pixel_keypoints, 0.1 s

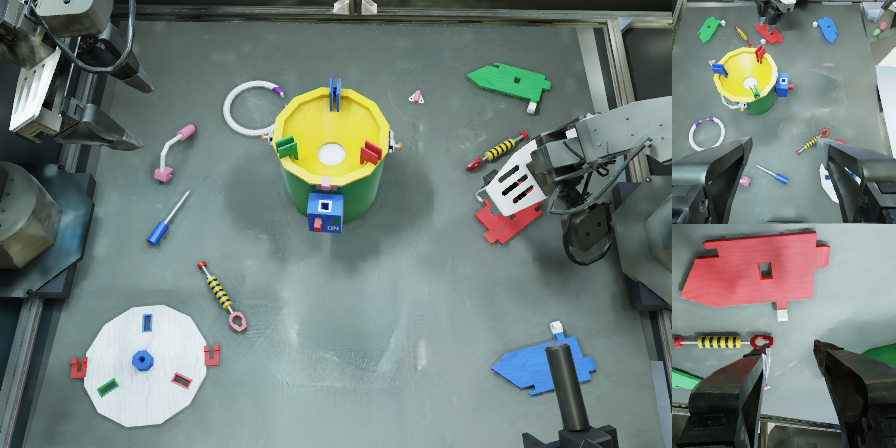R 220 -55 877, -22 17 96, -79 54 -28, 33. L -200 -112 644, 64 35 68, -3 90 -44, 62. Camera 836, -1 -44 -90

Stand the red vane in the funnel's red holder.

R701412519670432516646460518 L188239500297389498310283502
